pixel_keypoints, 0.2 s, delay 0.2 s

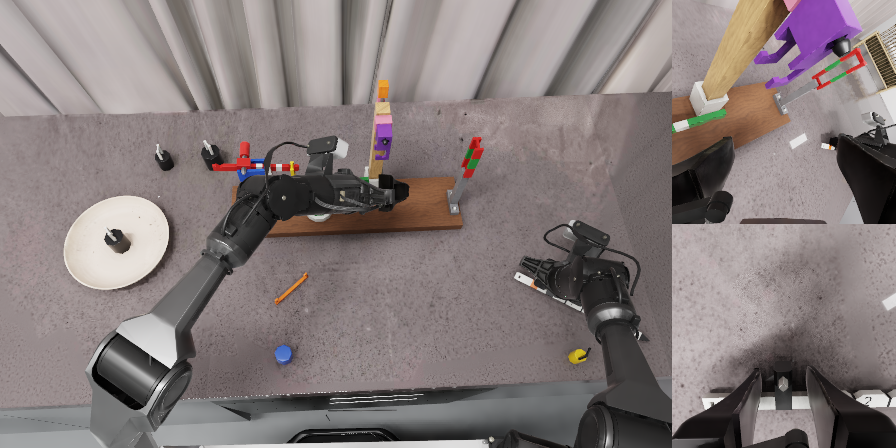R 407 108 878, 19 14 97, 87 44 -23, 37. L 71 -49 777, 71 -7 70, 70 7 -71, 89. Camera 852, 0 -45 -89

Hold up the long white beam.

R738584500705577500732597501 L490459500571457497518454502
